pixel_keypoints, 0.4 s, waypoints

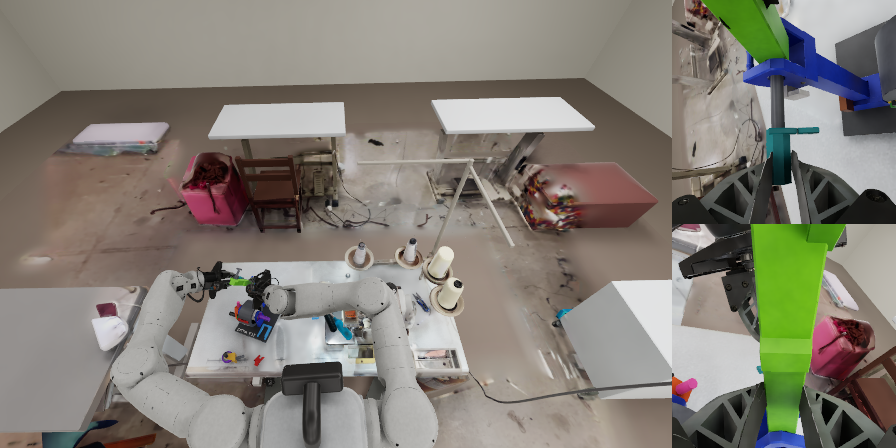R -350 234 1107, -72 -11 68, 29 -94 16, 20. L -414 227 1172, 59 7 80, -23 97 8, 15. Camera 1216, -2 -66 -75

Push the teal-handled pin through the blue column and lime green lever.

R430600506413593506414583504 L375584500401584500403577501
